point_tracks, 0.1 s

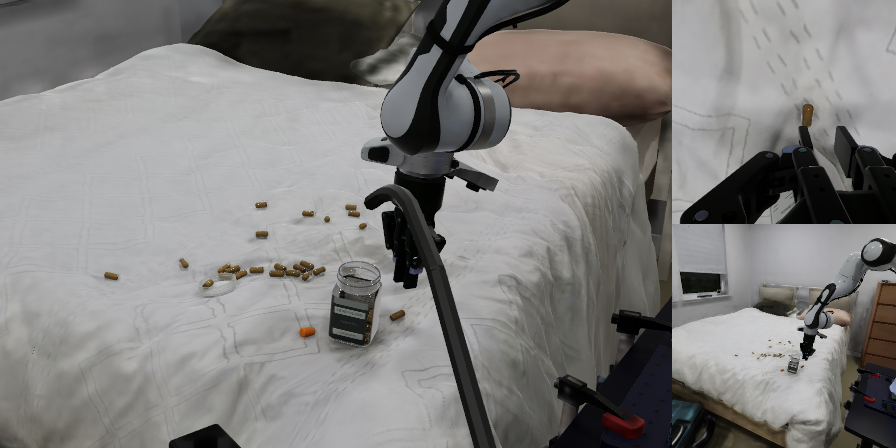R 105 81 1374, -11 94 32, 49 33 -80, 24. Camera 687, 0 -92 -39
0: (416.7, 202.1, 1.336)
1: (397.7, 271.7, 1.392)
2: (413.7, 282.8, 1.357)

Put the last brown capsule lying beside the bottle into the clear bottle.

0: (414.3, 208.7, 1.338)
1: (393.5, 278.1, 1.393)
2: (409.8, 289.3, 1.358)
